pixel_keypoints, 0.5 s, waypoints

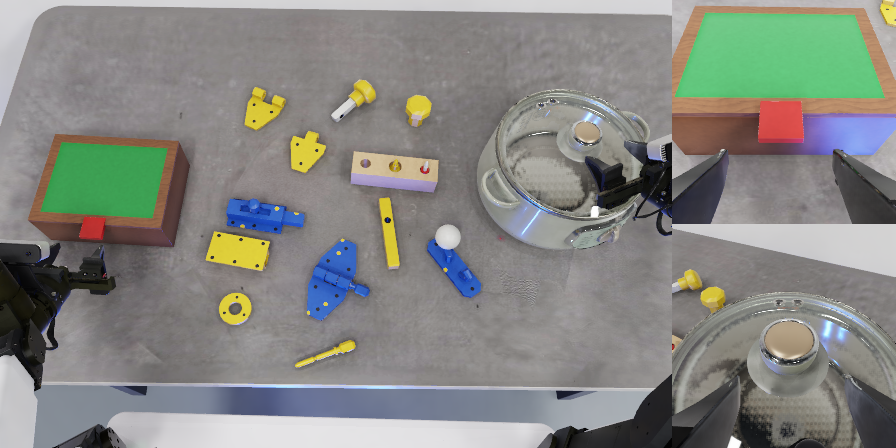R 394 -100 796, -34 -52 78, 92 -35 17, 63. L -386 41 828, 4 -51 86, 100 5 -1, 64. Camera 882, 1 -41 -91

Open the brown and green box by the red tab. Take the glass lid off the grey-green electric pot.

R810430553726389546770363545 L223581554284515547234511547
